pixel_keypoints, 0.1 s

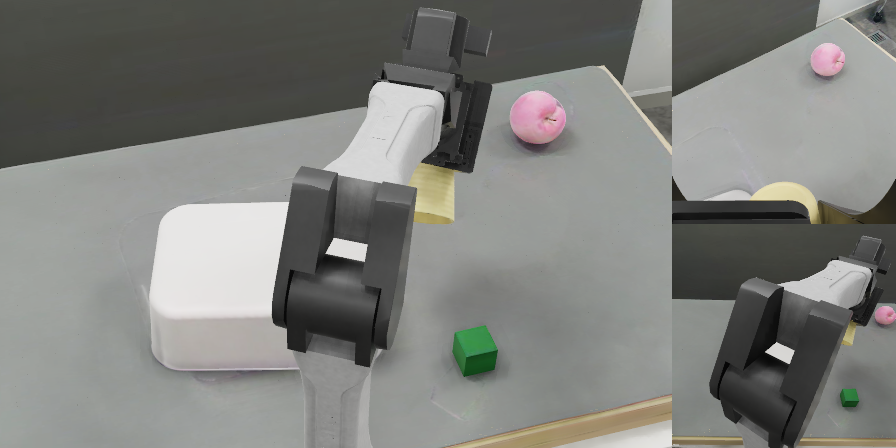R 108 -74 1200, 17 -1 98, 96 22 -17, 58. Camera 971, 0 -72 -70

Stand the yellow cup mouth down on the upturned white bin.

R554407484536389484592403488
